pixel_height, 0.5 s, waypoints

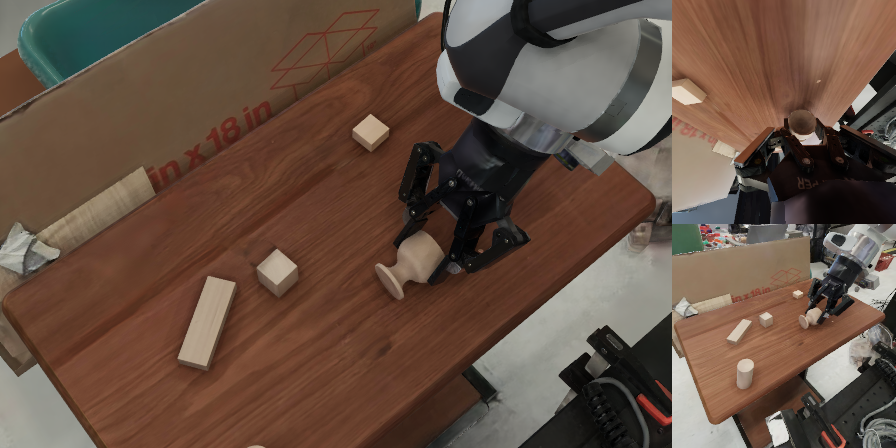R 85 789 391, -45 82 -35, 60 -2 -80, 48. Camera 822, 0 88 48, 100 0 0

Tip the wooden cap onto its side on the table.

R412263026499499504461
